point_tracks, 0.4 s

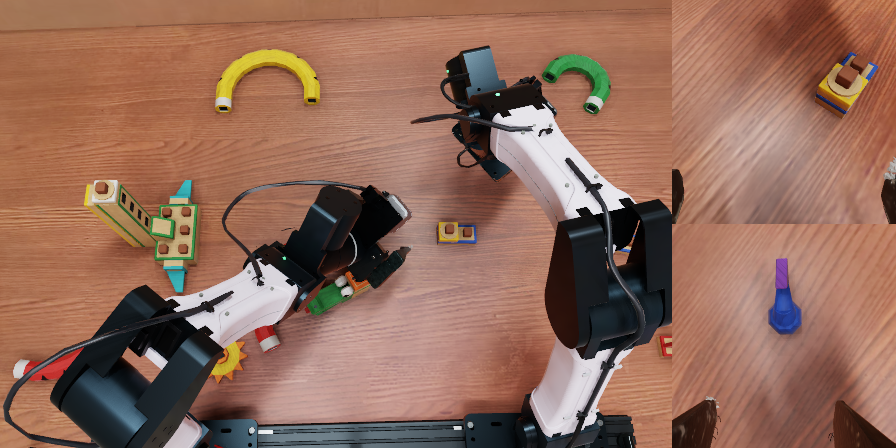R 251 -119 896, 34 1 94, 60 77 -23, 55. L 75 8 872, 64 -21 74, 59 76 -29, 91. Camera 908, -1 -34 -94
0: (488.4, 136.5, 0.783)
1: (479.7, 131.1, 0.905)
2: (511.2, 165.9, 0.888)
10: (335.0, 248.7, 0.783)
11: (407.7, 257.6, 0.856)
12: (363.4, 202.3, 0.888)

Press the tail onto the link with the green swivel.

0: (491.8, 137.6, 0.807)
1: (485.7, 132.1, 0.927)
2: (518.8, 163.0, 0.907)
10: (337.9, 246.9, 0.780)
11: (412.3, 257.5, 0.849)
12: (368.8, 201.0, 0.883)
